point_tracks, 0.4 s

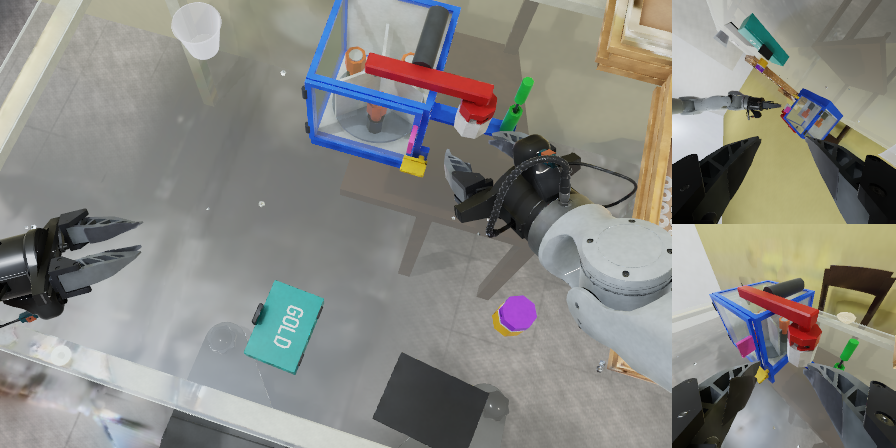R 166 -85 768, -38 -57 73, 91 -39 16, 57. L -240 15 750, 96 -25 11, -23 -54 81, 54. Camera 834, 0 -34 -94
0: (536.1, 208.1, 0.681)
1: (446.9, 164.2, 0.762)
2: (503.3, 140.3, 0.774)
10: (24.2, 263.7, 0.736)
11: (130.0, 219.9, 0.780)
12: (128.6, 255.9, 0.720)

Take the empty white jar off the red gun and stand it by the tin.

0: (555.2, 198.2, 0.685)
1: (461.5, 157.0, 0.764)
2: (516.0, 129.7, 0.776)
10: (24.2, 263.8, 0.736)
11: (129.9, 219.5, 0.780)
12: (128.5, 256.3, 0.719)
